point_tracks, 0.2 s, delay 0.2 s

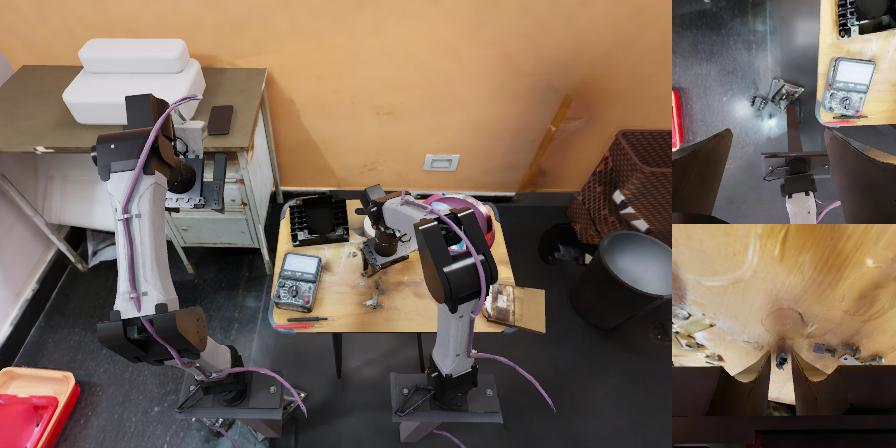R 88 119 999, 3 58 82, 38 75 -54, 19. L -266 -35 754, 5 10 99, 100 3 -5, 87. Camera 905, -3 -57 -82
0: (372.7, 245.3, 0.901)
1: (367.1, 264.0, 1.009)
2: (373.5, 276.4, 0.988)
10: (170.1, 195.2, 0.635)
11: (226.3, 206.6, 0.751)
12: (172.2, 205.2, 0.756)

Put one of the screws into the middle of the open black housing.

0: (372.7, 244.5, 0.898)
1: (368.5, 266.1, 1.002)
2: (371.8, 272.4, 0.991)
10: (170.1, 195.2, 0.634)
11: (226.3, 206.5, 0.751)
12: (172.2, 205.1, 0.756)
